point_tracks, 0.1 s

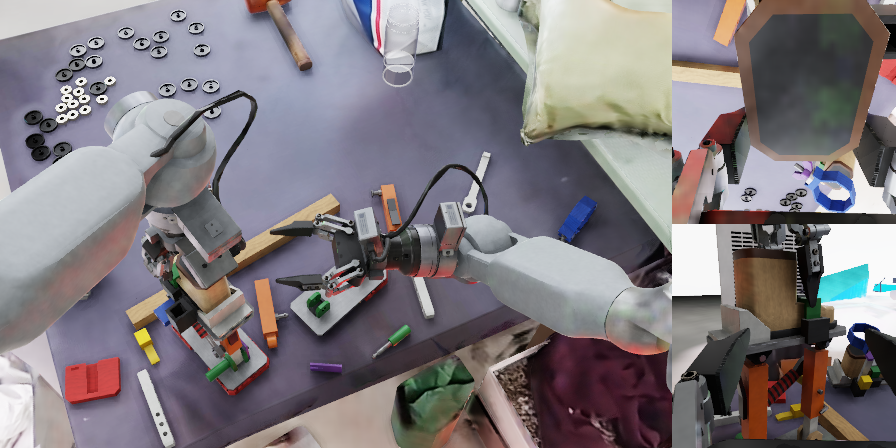R -77 43 938, -97 3 -23, -15 -83 54, 75. L -194 52 912, -12 41 90, -75 56 -36, 57. Camera 1030, 0 -55 -84
0: (364.5, 252.9, 0.966)
1: (282.4, 287.1, 0.912)
2: (274.9, 226.8, 0.964)
10: (180.3, 225.7, 0.804)
11: (162.9, 280.7, 0.898)
12: (211.6, 246.8, 0.926)

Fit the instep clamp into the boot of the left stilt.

0: (367.6, 246.6, 0.959)
1: (283.6, 272.2, 0.922)
2: (278.4, 237.1, 0.950)
10: (182.0, 227.8, 0.803)
11: (169.0, 279.7, 0.900)
12: (208.8, 251.9, 0.922)
